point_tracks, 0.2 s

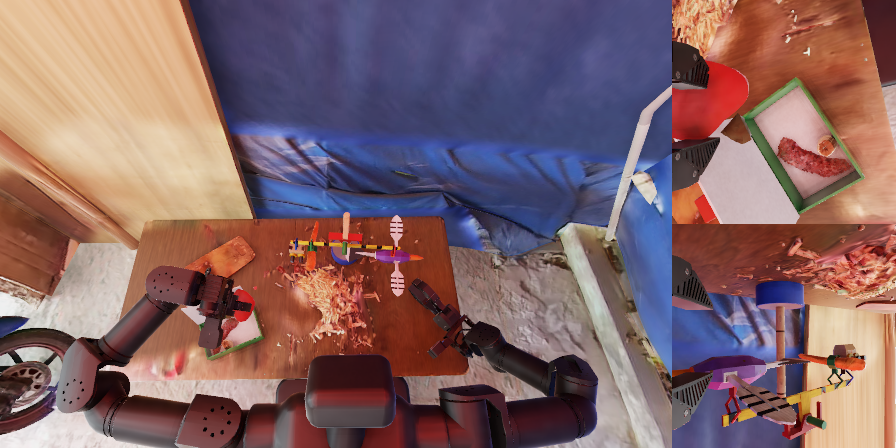R 264 206 1179, -66 -67 33, 0 -45 -89, 61. L -300 247 1057, 4 27 96, -98 -17 9, 43. Camera 1268, -1 -44 -90
0: (440.6, 311.2, 1.139)
1: (411.3, 287.9, 1.216)
2: (416.2, 281.0, 1.143)
10: (223.8, 303.2, 0.942)
11: (227.6, 303.0, 1.060)
12: (247.5, 307.0, 1.054)

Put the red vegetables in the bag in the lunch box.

0: (440.6, 311.2, 1.139)
1: (411.3, 287.9, 1.216)
2: (416.2, 280.9, 1.143)
10: (225.3, 307.4, 0.968)
11: (234.3, 310.0, 1.083)
12: (240.3, 312.0, 1.081)
